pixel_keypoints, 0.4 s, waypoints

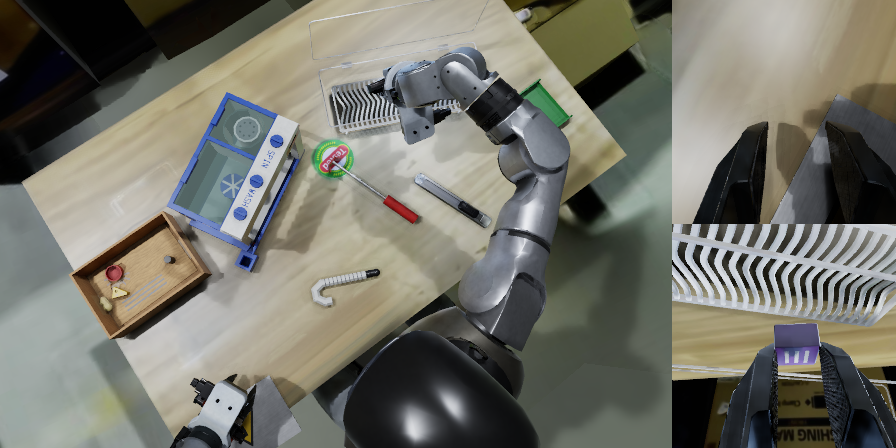R 88 -230 797, -17 -26 95, -92 40 -5, 21. L -148 258 774, 30 -41 86, 87 48 -8, 31. Camera 835, 0 -16 -99

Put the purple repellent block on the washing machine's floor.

R565330451535320452526330451 L369827499423751499393725499
